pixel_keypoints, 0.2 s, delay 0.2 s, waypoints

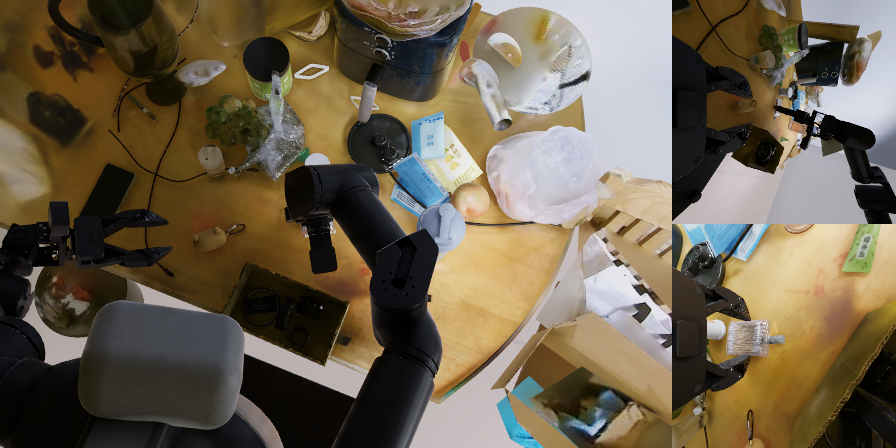R -42 -22 1452, -2 8 100, -99 16 -3, 65. L -322 23 1321, 91 -8 40, 24 89 -38, 49. Camera 1410, 0 -26 -97

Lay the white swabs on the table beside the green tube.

R479476500491482500470487500 L265526500334544499328492501
